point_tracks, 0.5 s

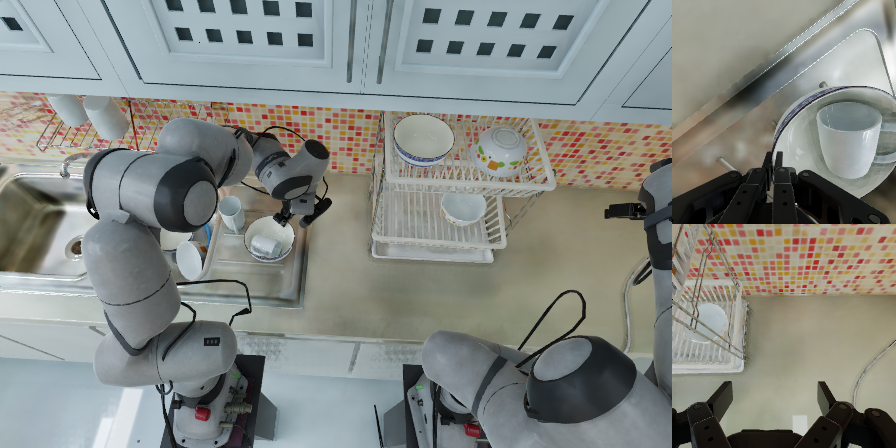R 658 -20 869, 1 5 100, 100 7 -1, 88. L -166 -6 1223, -35 52 78, -58 54 -61, 7. Camera 1109, 2 -52 -85
0: (672.2, 211.0, 0.749)
1: (602.4, 213.6, 0.869)
2: (650.3, 216.9, 0.868)
10: (293.8, 200.9, 1.130)
11: (281.3, 224.5, 1.215)
12: (286.8, 220.0, 1.232)

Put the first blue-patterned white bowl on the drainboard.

10: (293.2, 203.7, 1.146)
11: (281.8, 226.7, 1.233)
12: (286.5, 222.8, 1.247)
